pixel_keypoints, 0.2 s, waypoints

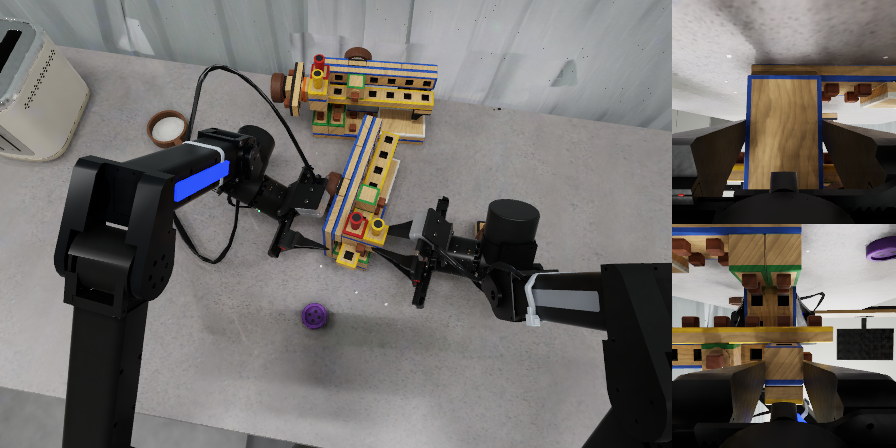R 71 26 663, -92 -18 34, -31 88 -36, 31. L -14 10 743, 80 45 40, 32 -88 36, 63. Camera 757, 0 -37 -93

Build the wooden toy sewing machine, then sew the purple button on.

R623550499546517488543534506 L437463501500499490491530509
